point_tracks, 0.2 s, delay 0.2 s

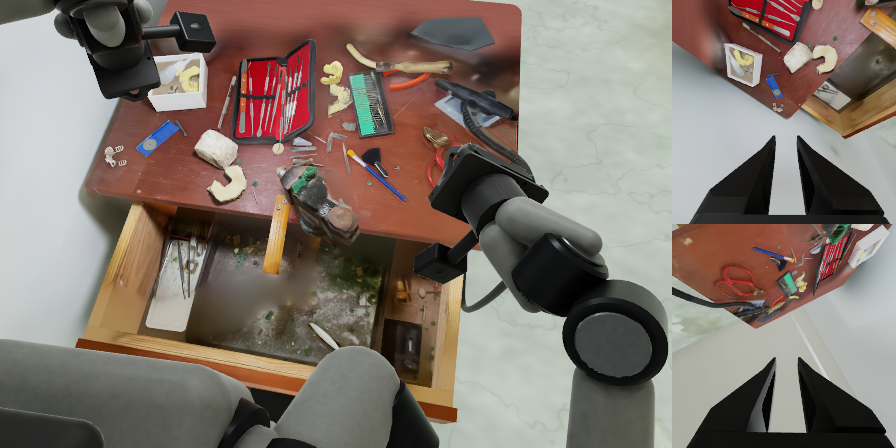R 144 -73 536, -7 -55 83, -89 -35 -30, 26. L -269 -183 628, -22 21 95, 36 92 -12, 25. Camera 747, -4 -40 -92
0: (501.3, 216.2, 0.436)
1: (479.2, 167.4, 0.543)
2: (446.7, 151.6, 0.529)
10: (111.9, 33.1, 0.513)
11: (138.5, 101.8, 0.625)
12: (127.7, 71.4, 0.631)

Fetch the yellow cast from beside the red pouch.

0: (503.9, 213.3, 0.495)
1: (472.3, 163.9, 0.598)
2: (451.3, 144.1, 0.574)
10: (129.9, 54.6, 0.563)
11: (136.9, 114.8, 0.670)
12: (136.4, 84.7, 0.678)
